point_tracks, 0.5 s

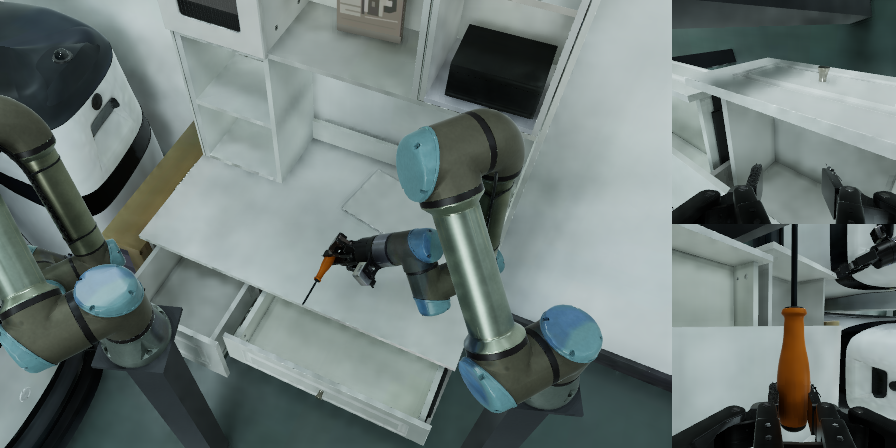R -12 82 1498, -70 11 71, -59 -66 -47, 24. L -551 186 1634, 65 33 69, -74 5 67, 52. Camera 1482, 0 -58 -81
0: (366.2, 252.9, 1.413)
1: (336.4, 262.2, 1.508)
2: (326.2, 251.2, 1.488)
10: (94.8, 279.9, 1.552)
11: (128.6, 291.3, 1.658)
12: (142.0, 291.8, 1.610)

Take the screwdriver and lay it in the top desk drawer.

0: (366.3, 252.9, 1.413)
1: (333.7, 259.2, 1.503)
2: (329.0, 254.2, 1.493)
10: (129.7, 241.8, 1.572)
11: (159.1, 260.0, 1.674)
12: (173.5, 259.6, 1.627)
